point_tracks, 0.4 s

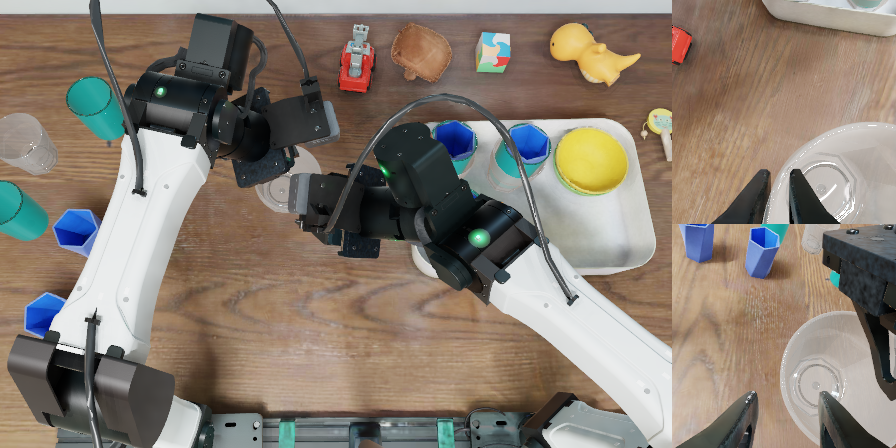R -35 -19 679, -80 -6 59, 10 -99 3, 31. L -60 -94 721, 41 4 91, 26 95 -16, 11. Camera 906, 1 -32 -95
0: (392.5, 212.9, 0.608)
1: (304.8, 229.3, 0.678)
2: (309.0, 187.2, 0.680)
10: (235.1, 133.2, 0.612)
11: (292.0, 161.7, 0.719)
12: (286.0, 139.3, 0.724)

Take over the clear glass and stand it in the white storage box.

0: (378.8, 211.8, 0.623)
1: (292.2, 227.6, 0.690)
2: (296.3, 187.3, 0.692)
10: (235.4, 133.1, 0.612)
11: (291.3, 157.7, 0.719)
12: (287.4, 143.2, 0.723)
